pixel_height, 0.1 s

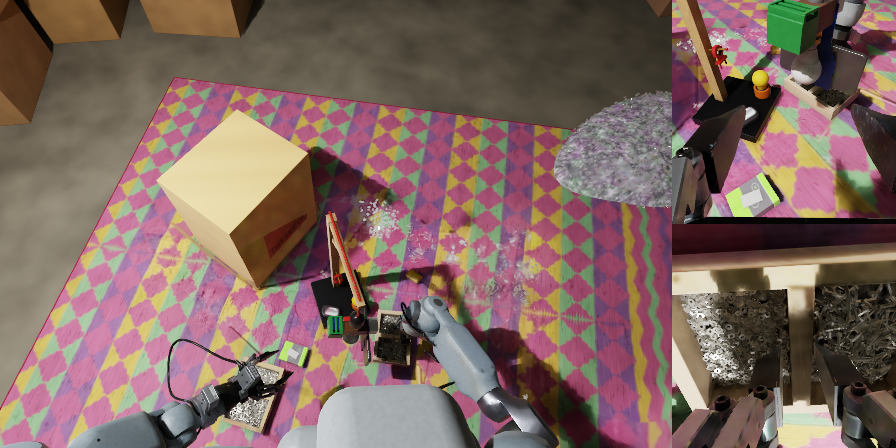R 156 1440 360, -26 97 4, -13 1 -99, 23. L -164 1163 223, 72 42 54, 60 0 -80, 68. Camera 1476, -2 88 48, 100 2 0

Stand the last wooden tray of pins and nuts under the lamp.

R394336034500500500505 L284363313500500500501
